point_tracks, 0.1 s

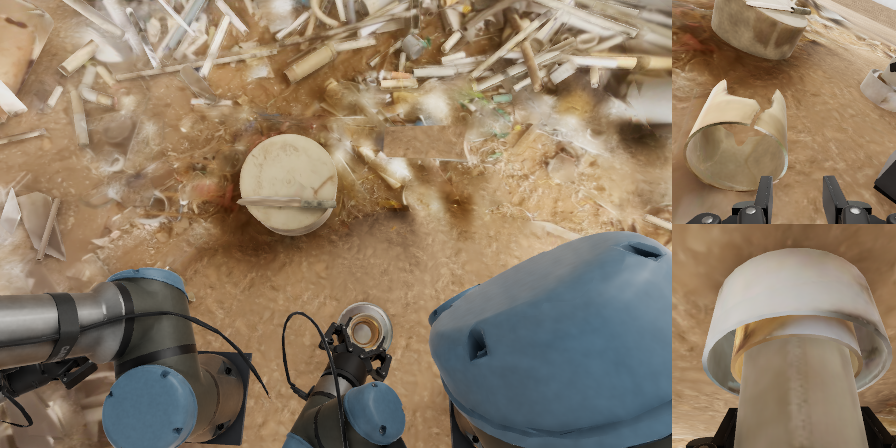R 64 230 776, 34 -35 87, -87 -47 16, 75. L -485 250 771, 81 -26 52, 56 58 -59, 36. Camera 906, -2 -34 -94
0: (347.9, 369.3, 0.672)
1: (384.9, 341.8, 0.769)
2: (346.3, 319.3, 0.784)
10: (41.3, 366.5, 0.709)
11: (113.0, 350.7, 0.755)
12: (108.0, 330.4, 0.788)

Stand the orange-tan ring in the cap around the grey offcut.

0: (348.1, 368.8, 0.675)
1: (387.6, 342.9, 0.771)
2: (344.0, 317.5, 0.788)
10: (41.3, 366.6, 0.709)
11: (113.0, 350.6, 0.755)
12: (108.0, 330.5, 0.788)
